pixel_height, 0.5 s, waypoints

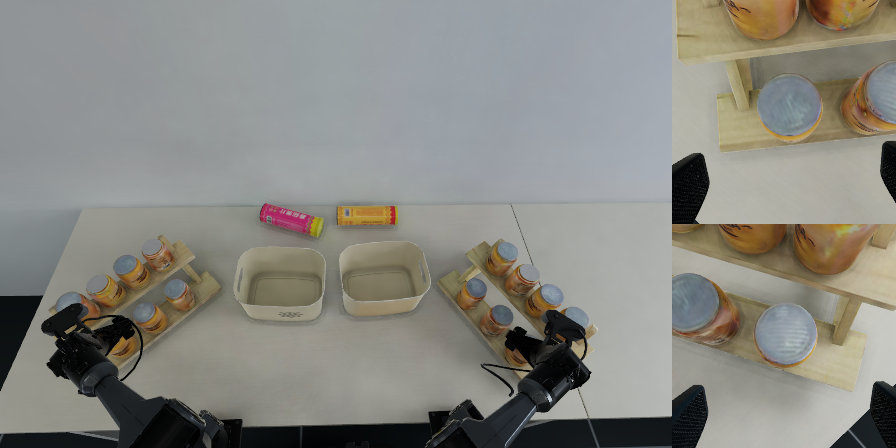R 478 874 242, 29 89 36, 77 0 -63, 95. L -528 875 261, -32 88 35, 74 0 67, 95. Camera 1085, 1 82 57, 100 -1 0

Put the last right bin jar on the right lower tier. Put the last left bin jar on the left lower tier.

done
